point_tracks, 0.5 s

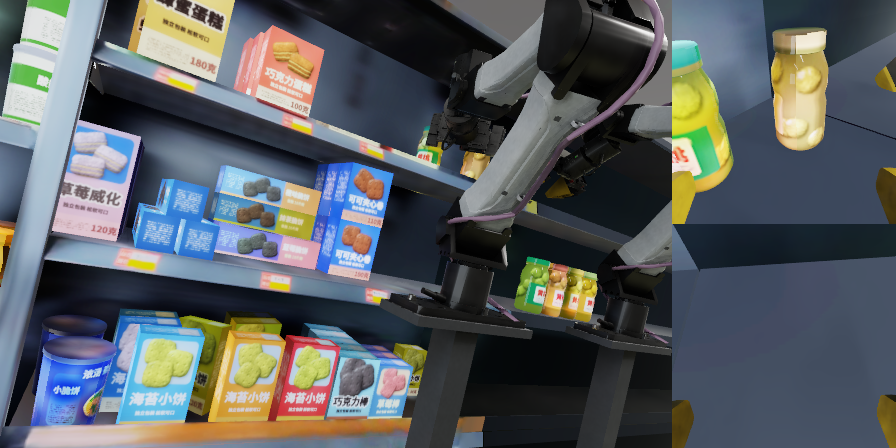R 511 -91 1029, -51 48 72, 86 23 46, 94. L 279 -169 880, 34 17 92, 90 23 -37, 93. Camera 91, 23 -97 1
0: (583.3, 160.2, 0.943)
1: (523.7, 181.8, 1.003)
2: (552.4, 194.1, 1.055)
10: (462.4, 123.3, 0.769)
11: (492.8, 149.8, 0.858)
12: (439.3, 141.4, 0.901)

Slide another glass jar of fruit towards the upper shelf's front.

0: (583.3, 160.2, 0.943)
1: (523.6, 181.8, 1.003)
2: (552.3, 194.1, 1.055)
10: (431.3, 119.5, 0.789)
11: (464.6, 149.4, 0.876)
12: (412.7, 143.5, 0.920)
